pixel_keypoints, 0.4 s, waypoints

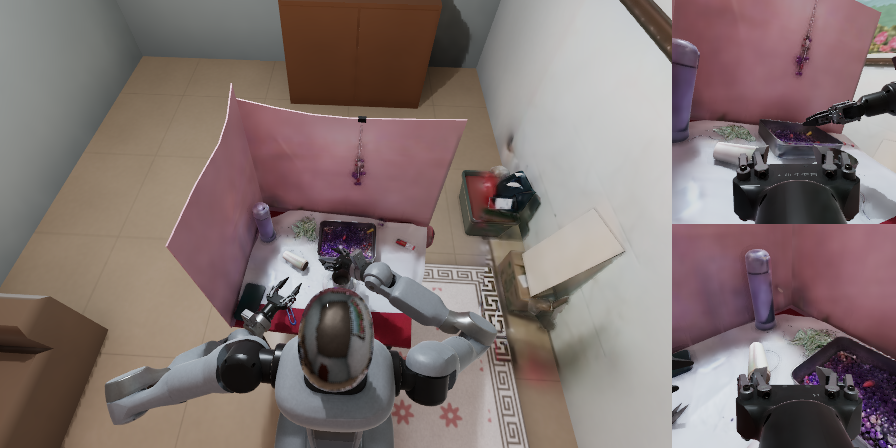R -41 122 1426, -62 -21 76, 71 -56 42, 69. L -163 221 1371, 54 -64 55, 82 28 -49, 63. Camera 1381, 0 -55 -83

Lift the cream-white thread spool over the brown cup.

R474561541454565549465542537 L438621500465590502451581498
